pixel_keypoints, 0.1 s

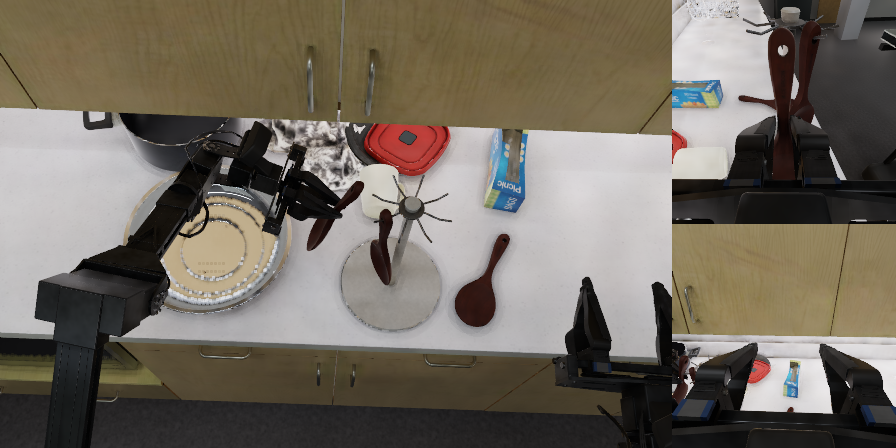R 300 69 598, 8 -92 39, 100 7 -4, 65. L 1 -24 906, 94 33 11, -24 85 -48, 14. Camera 1021, 2 -47 -88

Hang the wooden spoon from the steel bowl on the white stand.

R799777500744594500826603500 L435436499505480499508465491
